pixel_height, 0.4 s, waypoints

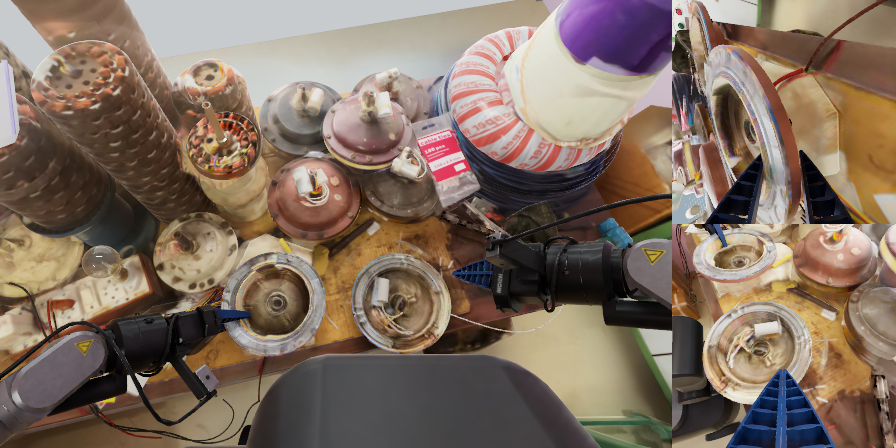R 220 662 179, -68 71 18, 26 0 97, 0. L -186 764 118, 71 66 27, -58 75 -30, 32. Camera 808, 0 92 38, 100 0 0

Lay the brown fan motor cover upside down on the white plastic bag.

R461274146 L240320036500500501468
